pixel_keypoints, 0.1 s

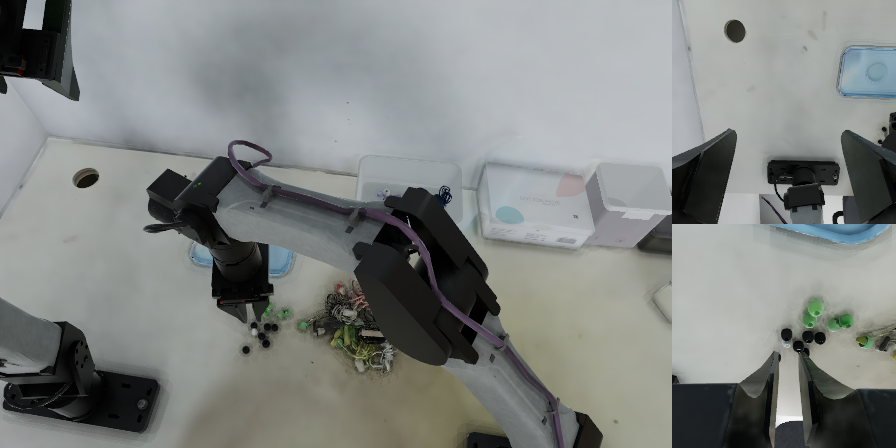R -123 127 718, 2 50 86, 100 -6 2, 16. L -351 -164 578, 6 7 100, 99 12 -7, 87. Camera 715, 0 -53 -85

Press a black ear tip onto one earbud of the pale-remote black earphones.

R401584509405633508427631508 L127224500
